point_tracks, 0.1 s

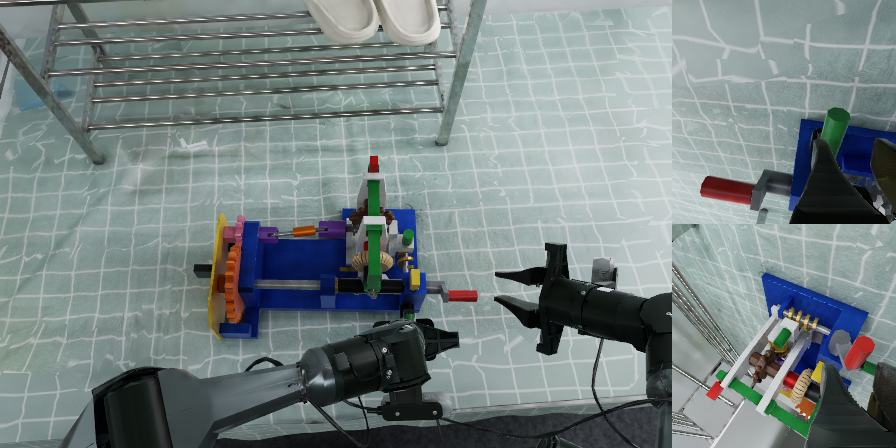R 235 88 783, -59 -10 80, -4 99 9, 28. L 100 161 807, 17 9 98, -98 8 16, 32. Camera 899, -1 -43 -90
0: (588.4, 306.1, 0.687)
1: (507.3, 270.2, 0.781)
2: (504.9, 304.4, 0.785)
10: (401.8, 347.5, 0.689)
11: (388.0, 338.1, 0.811)
12: (424.3, 336.2, 0.803)

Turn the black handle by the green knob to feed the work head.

0: (588.4, 306.1, 0.687)
1: (507.4, 269.9, 0.781)
2: (504.8, 304.8, 0.785)
10: (404.5, 346.2, 0.706)
11: (390.9, 336.3, 0.828)
12: (426.2, 334.9, 0.820)
